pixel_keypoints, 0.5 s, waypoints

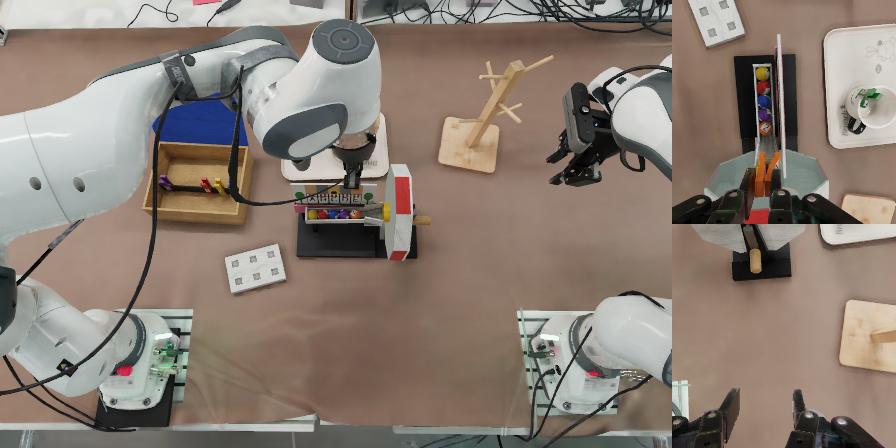R 447 -111 815, -21 36 91, 9 -92 38, 45. L 38 -100 776, 8 31 95, 5 -95 30, 14. Camera 1046, -1 -32 -95

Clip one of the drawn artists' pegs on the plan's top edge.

R766369500720438502716400499 L520376526521413521520426527
